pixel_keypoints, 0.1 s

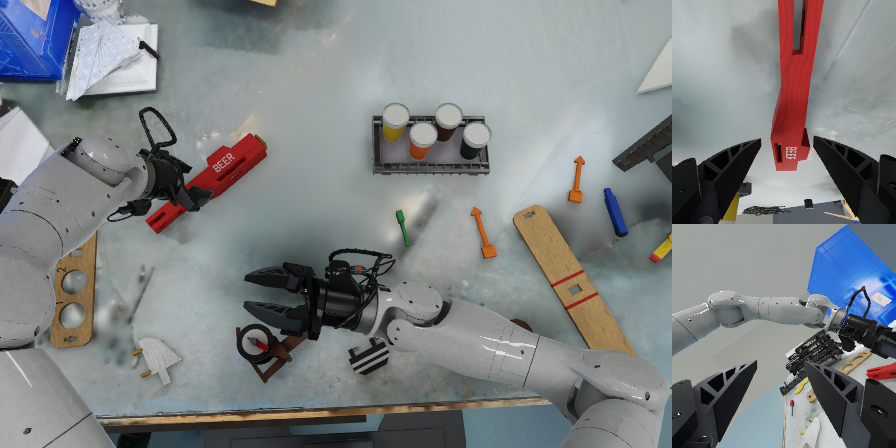R -121 107 822, -95 -19 -27, -12 -56 82, 59. L -265 -82 1054, 36 -2 93, -70 -67 25, 74. Camera 1026, 0 -34 -94

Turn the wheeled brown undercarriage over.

R489623535419671542412604527 L321431500346410501379461499
